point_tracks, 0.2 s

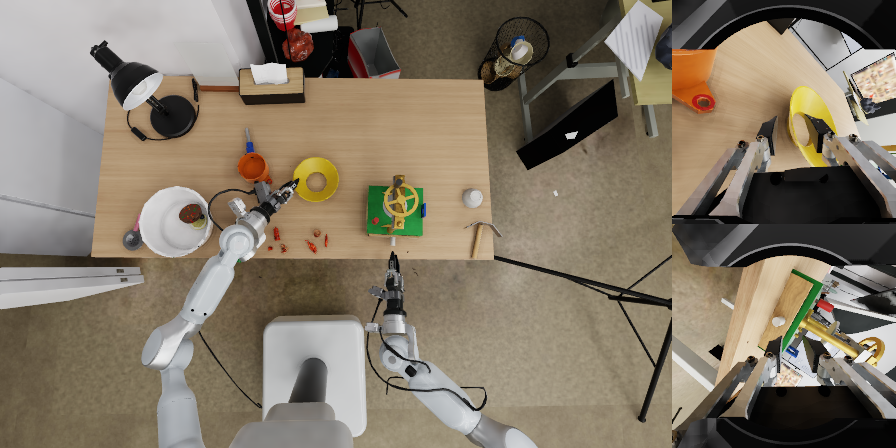R 187 104 1051, 7 -90 44, -45 -42 -79, 31. L -143 -143 1107, 49 -65 58, 70 -10 -70, 39. Camera 1127, 0 -13 -99
0: (394.7, 293.3, 0.999)
1: (396.7, 259.0, 1.071)
2: (391.7, 253.6, 1.031)
10: (272.4, 203.6, 1.037)
11: (299.1, 180.1, 1.086)
12: (288.4, 183.5, 1.128)

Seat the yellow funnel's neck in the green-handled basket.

0: (403.6, 299.3, 1.009)
1: (407.4, 264.0, 1.073)
2: (402.4, 259.4, 1.032)
10: (273.4, 202.5, 1.040)
11: (300.2, 179.2, 1.090)
12: (289.2, 182.7, 1.132)
